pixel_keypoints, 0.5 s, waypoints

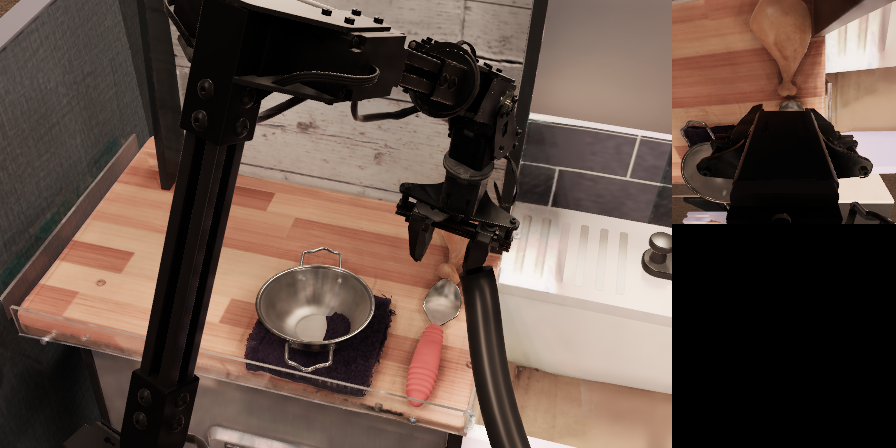R 94 23 740, -8 73 68, 92 32 -24, 35. Camera 560, 0 -75 -66

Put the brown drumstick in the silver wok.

R638345537595503531649529529
